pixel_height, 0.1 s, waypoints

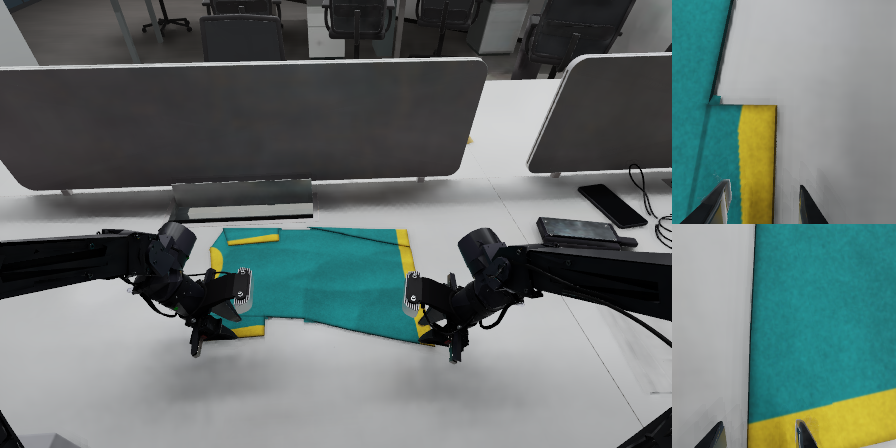R 162 587 335, -49 87 9, 21 2 98, 35. L -188 585 341, 51 86 3, 10 -2 -99, 36. Camera 621, 0 69 72, 100 0 0

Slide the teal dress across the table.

R424333025499500499501 L234328028500500501499
